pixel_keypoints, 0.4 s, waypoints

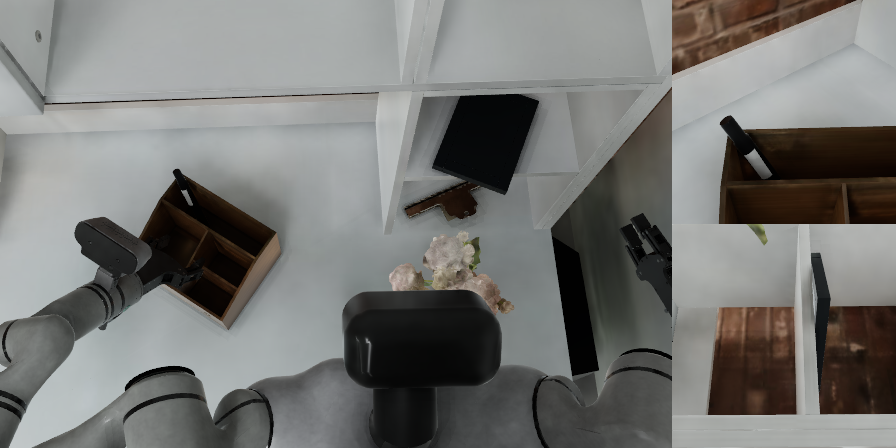R 419 10 1005, -41 -86 31, -1 -33 -94, 38. L -245 47 1127, 36 -29 89, 84 51 -17, 63. Camera 1219, 0 -34 -94

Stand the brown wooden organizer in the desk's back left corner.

R845625500790521502807499498 L325568553378542551357521545
